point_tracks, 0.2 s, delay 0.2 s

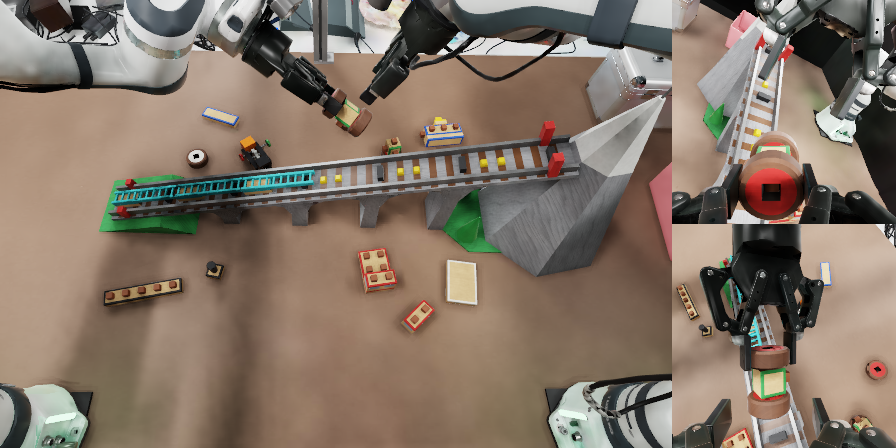R 61 -227 649, -49 34 80, 32 -79 53, 69. L -1 -212 695, 80 53 27, -7 53 -85, 52. Camera 847, 3 -45 -89
0: (422.4, 30.8, 0.553)
1: (365.7, 101.4, 0.626)
2: (380.5, 68.7, 0.673)
10: (277.6, 58.1, 0.662)
11: (334.0, 108.5, 0.665)
12: (336.8, 97.2, 0.725)

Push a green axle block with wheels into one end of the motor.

0: (422.2, 30.8, 0.553)
1: (365.5, 101.3, 0.626)
2: (380.3, 68.6, 0.673)
10: (276.0, 56.8, 0.659)
11: (332.0, 106.1, 0.684)
12: (337.8, 94.9, 0.701)
